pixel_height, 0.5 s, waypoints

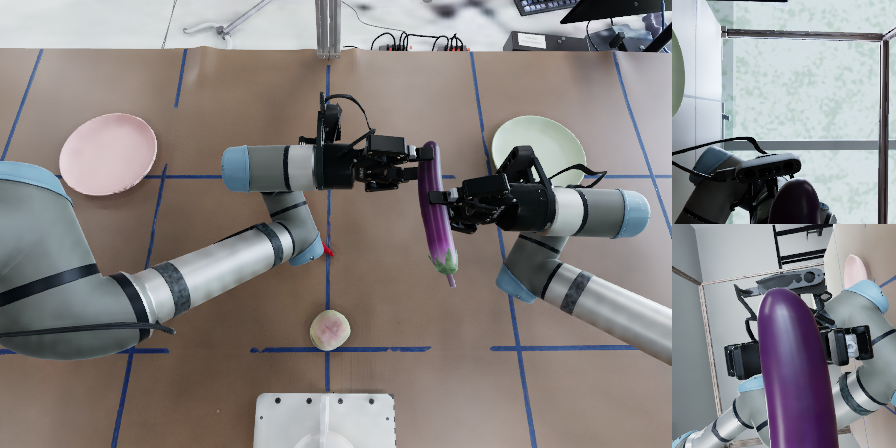R 152 517 225, -100 -5 1, -5 99 -16, 38. L 147 519 296, 100 -7 -1, -7 -100 0, 56. Camera 799, 1 94 35, 100 -1 0

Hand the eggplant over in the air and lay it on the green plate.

R507176243535497447462 L397179248492491538501
